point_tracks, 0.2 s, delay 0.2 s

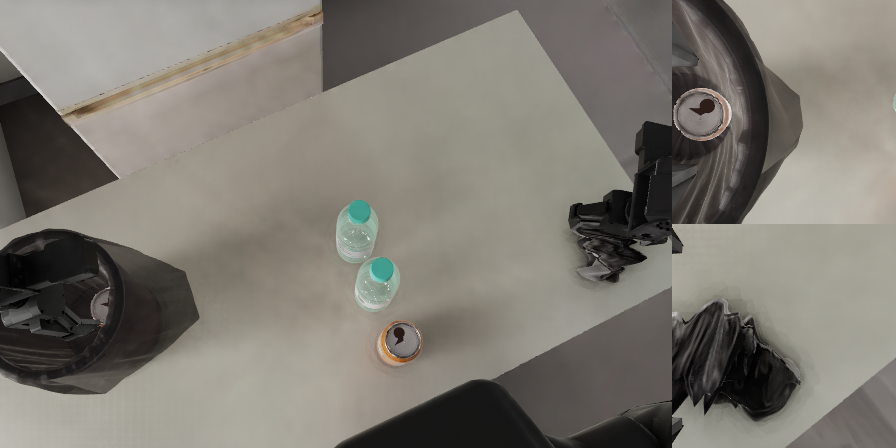R 443 14 1017, 0 27 96, 97 24 -6, 106. L -342 100 841, 30 18 94, 26 93 -27, 72. Camera 1050, 0 -27 -96
0: (638.9, 211.2, 0.901)
1: (566.4, 223.3, 1.021)
2: (642.4, 241.4, 1.013)
10: (16.8, 289.4, 0.729)
11: (91.0, 329.8, 0.828)
12: (81.0, 264.8, 0.853)

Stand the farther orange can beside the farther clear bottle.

0: (638.9, 211.2, 0.901)
1: (566.3, 223.3, 1.021)
2: (642.5, 241.4, 1.013)
10: (28.1, 293.2, 0.754)
11: (98.6, 332.4, 0.854)
12: (88.7, 268.4, 0.879)
